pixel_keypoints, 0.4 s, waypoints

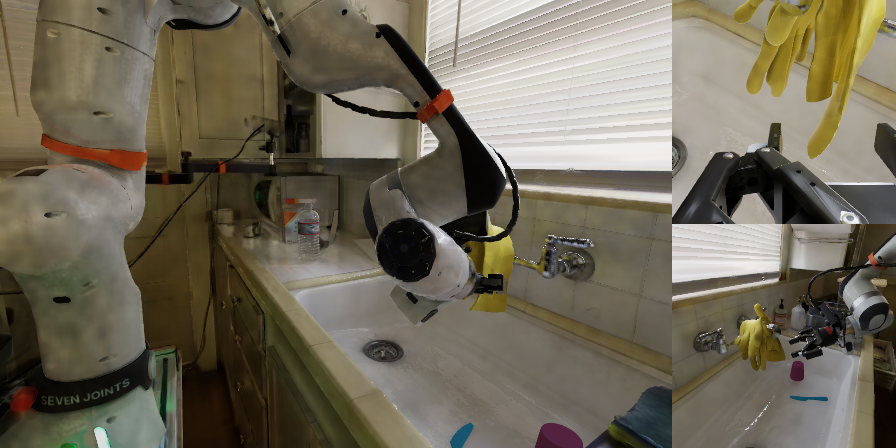R 257 123 651, 53 28 80, 84 -5 -53, 67. Camera 518, 0 -98 -19

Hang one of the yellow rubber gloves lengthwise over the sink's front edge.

R640594569628603559676608559
